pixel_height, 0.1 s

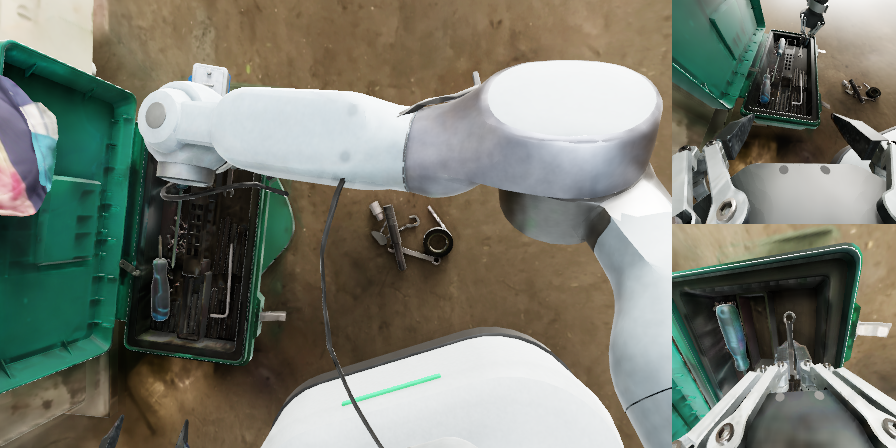R -292 701 99, -24 97 0, 96 24 -12, 8. L -353 555 -295, 0 64 76, 100 0 1, 101. Camera 849, -15 99 -2, 99 15 0

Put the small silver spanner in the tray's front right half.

R235163131500500500492 L155417294
